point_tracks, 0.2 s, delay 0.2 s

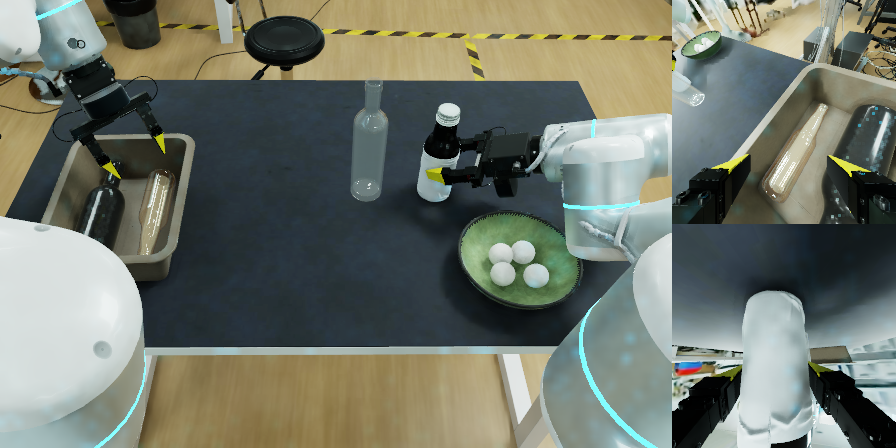R 183 -118 1050, -86 4 50, -34 70 -63, 64. L -340 -107 969, 34 79 50, -79 53 -30, 82. Camera 789, 1 -66 -75
0: (497.5, 155.2, 0.990)
1: (438.2, 147.6, 1.077)
2: (427.9, 176.0, 1.024)
10: (101.3, 99.5, 0.908)
11: (112.9, 177.1, 0.954)
12: (165.8, 147.6, 0.984)

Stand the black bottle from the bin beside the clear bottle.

0: (498.2, 156.7, 0.991)
1: (436.6, 155.8, 1.066)
2: (431.3, 170.5, 1.038)
10: (121.7, 120.8, 0.922)
11: (81.9, 186.7, 0.936)
12: (145.9, 194.9, 0.967)
